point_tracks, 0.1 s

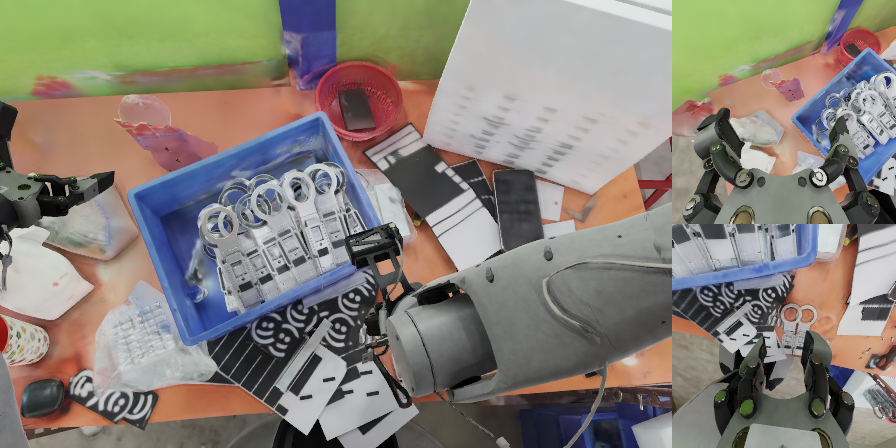R 83 121 695, -10 4 99, 94 -31 11, 51. L -343 -80 611, 20 -56 80, 96 27 -5, 121. Camera 851, 0 -30 -95
0: (415.7, 321.7, 0.575)
1: (370.7, 316.8, 0.691)
2: (416.7, 300.6, 0.698)
10: (-9.5, 212.3, 0.515)
11: (116.3, 175.3, 0.608)
12: (12.3, 146.4, 0.615)

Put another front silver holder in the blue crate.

0: (443.7, 336.3, 0.615)
1: (398.6, 328.9, 0.731)
2: (443.1, 317.5, 0.737)
